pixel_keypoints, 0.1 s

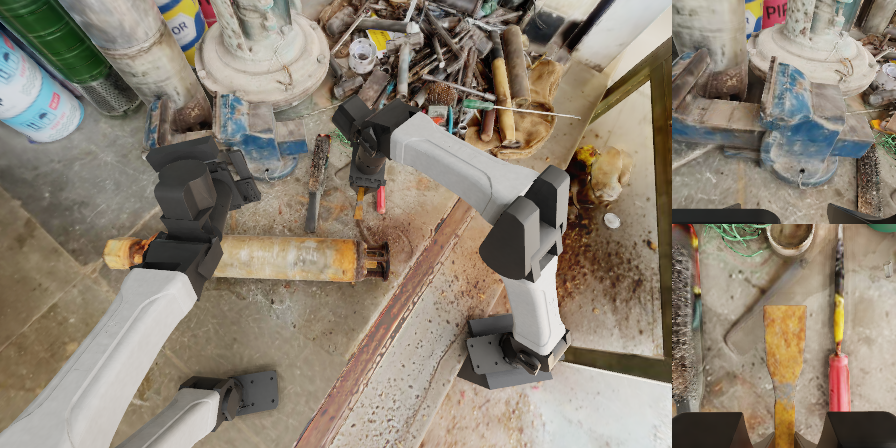R 61 -78 671, -4 11 99, 99 13 2, 14. L -211 -85 562, -13 -68 72, 98 -21 -3, 74. Camera 663, 0 -35 -94

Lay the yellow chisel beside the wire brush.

R527434534519454529526457527 L388498500419432500377446500
